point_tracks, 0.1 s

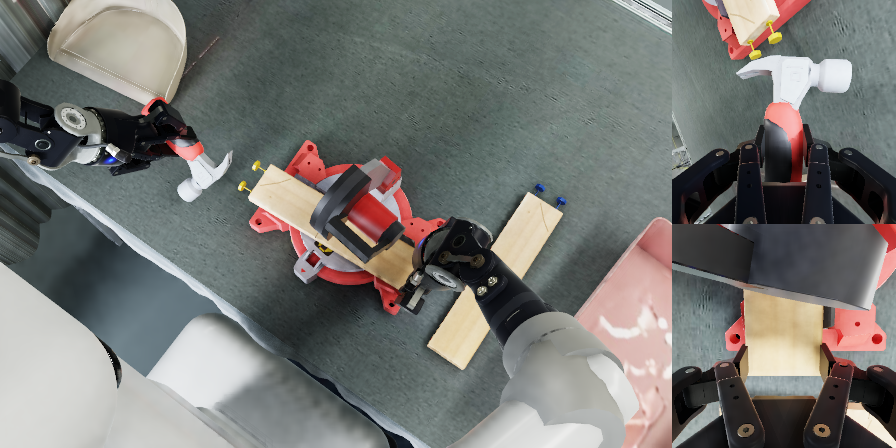R 117 72 1071, -15 20 97, 53 -81 25, 61. L -227 -120 1088, 55 -5 83, -67 56 48, 37. Camera 1102, 0 -29 -96
0: (441.0, 261.6, 0.955)
1: (403.0, 297.7, 1.061)
2: (431.1, 250.9, 1.081)
10: (114.5, 137.8, 0.988)
11: (169.1, 153.6, 1.102)
12: (191.5, 129.6, 1.075)

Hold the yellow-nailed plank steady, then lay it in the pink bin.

0: (440.9, 261.6, 0.955)
1: (410.3, 285.7, 1.066)
2: (424.1, 262.6, 1.076)
10: (114.6, 137.9, 0.988)
11: (176.4, 146.0, 1.093)
12: (184.3, 137.5, 1.083)
